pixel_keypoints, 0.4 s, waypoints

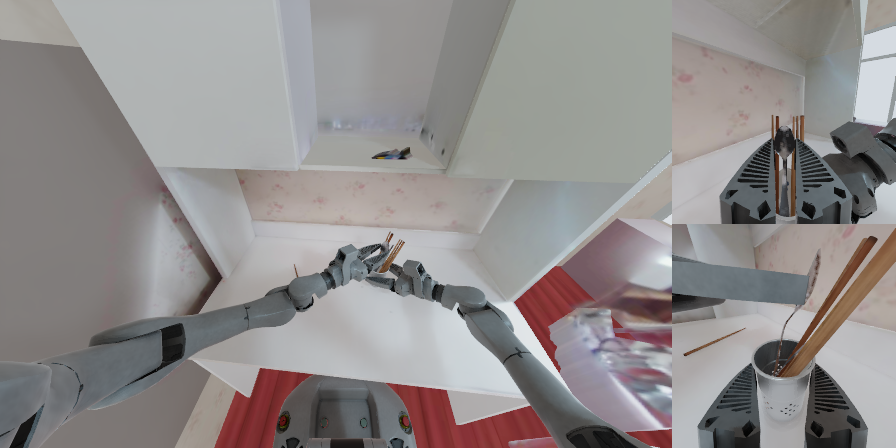R 162 195 784, -68 -10 73, 68 -46 56, 100. L 173 99 705, 82 -30 49, 58 50 -65, 36. Base. Camera 699, -1 -78 -62

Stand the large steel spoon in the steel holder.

R565583500531582505545558496 L522561504553550495539533511
